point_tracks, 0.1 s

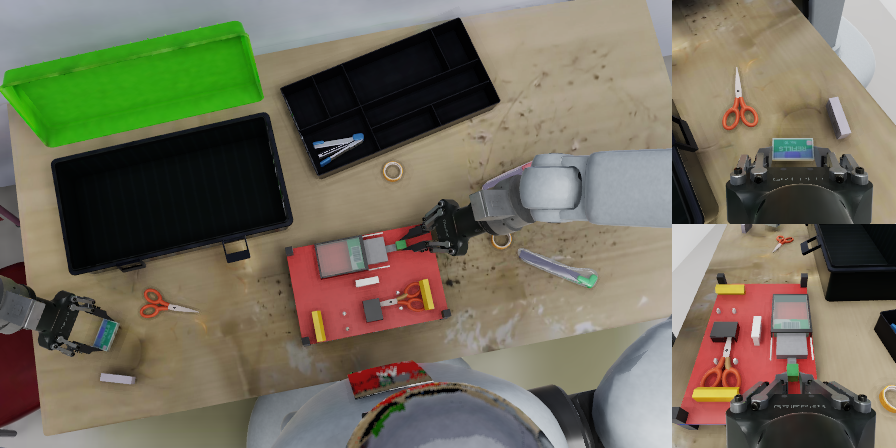R 116 34 1307, -66 27 69, -19 -96 19, 14. L -388 184 1306, 46 33 83, -32 93 -20, 50. Camera 1343, 0 -20 -98
0: (460.8, 224.5, 1.224)
1: (407.4, 254.0, 1.304)
2: (403.1, 234.4, 1.311)
10: (49.3, 317.6, 1.207)
11: (96.2, 354.2, 1.299)
12: (111.7, 314.4, 1.313)

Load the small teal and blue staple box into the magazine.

0: (462.0, 225.2, 1.226)
1: (408.2, 250.5, 1.308)
2: (405.7, 239.0, 1.312)
10: (48.4, 313.4, 1.161)
11: (104.4, 336.2, 1.258)
12: (109.5, 319.0, 1.263)
